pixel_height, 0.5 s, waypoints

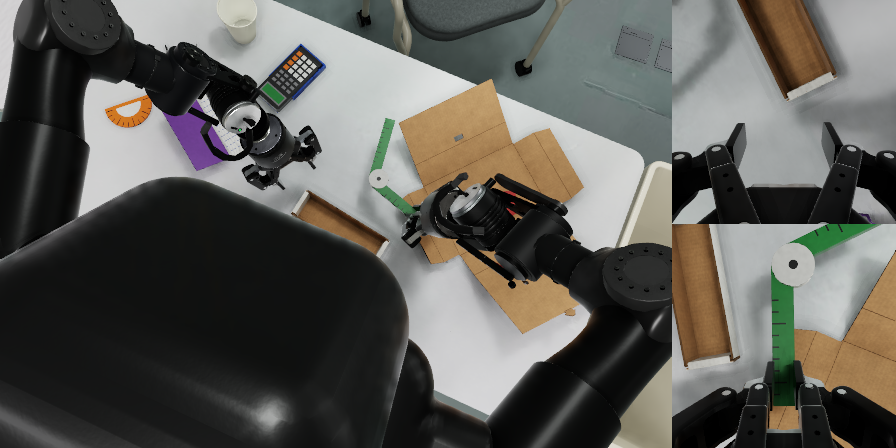R 145 955 176, -21 96 18, 67 1 74, 18. L -74 967 255, 26 96 -13, -84 16 -52, 65. Camera 1047, 0 99 16, 100 0 0

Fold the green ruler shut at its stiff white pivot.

R385208106503463503485 L293158081471431496522
